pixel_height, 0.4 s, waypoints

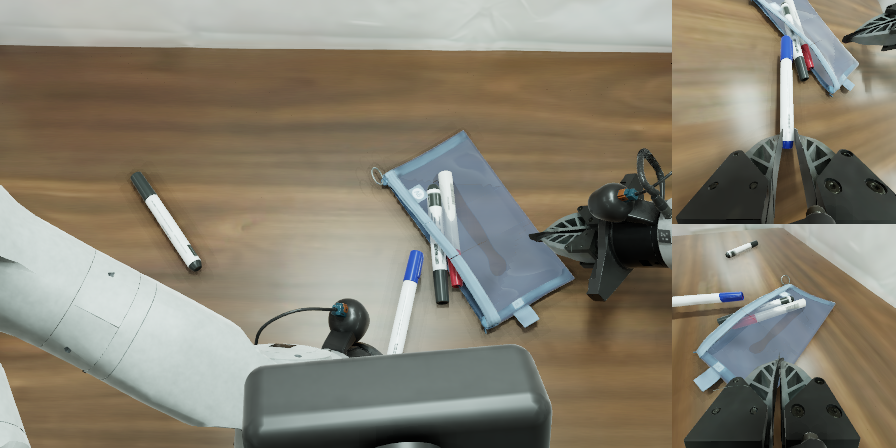R 233 934 402, -66 70 28, 39 0 92, 0. L 59 935 252, 40 84 36, 92 -34 -21, 15. Camera 966, 0 91 41, 100 0 0

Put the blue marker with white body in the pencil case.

R541237032500499500500 L398347016500500500485
